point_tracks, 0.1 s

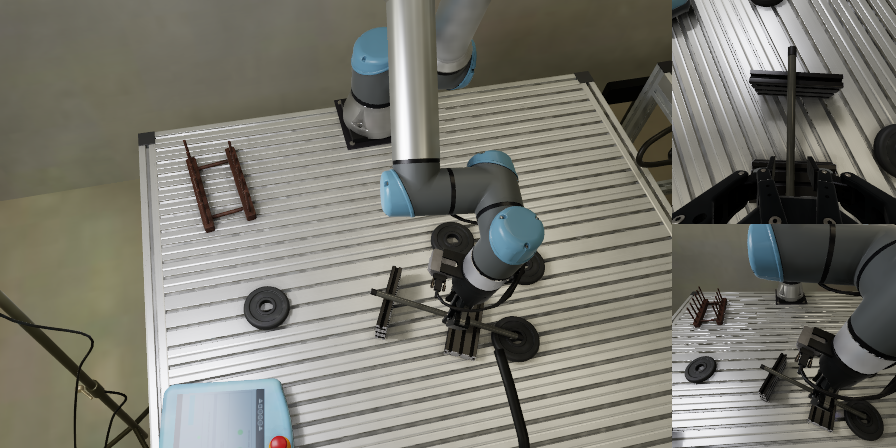R 218 163 1155, -16 50 85, 24 -81 53, 44. Camera 1126, 0 -55 -84
0: (473.2, 283.6, 1.053)
1: (448.2, 325.0, 1.138)
2: (453.0, 295.3, 1.172)

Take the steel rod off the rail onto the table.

0: (470.4, 286.1, 1.063)
1: (445.8, 327.1, 1.148)
2: (450.6, 297.5, 1.181)
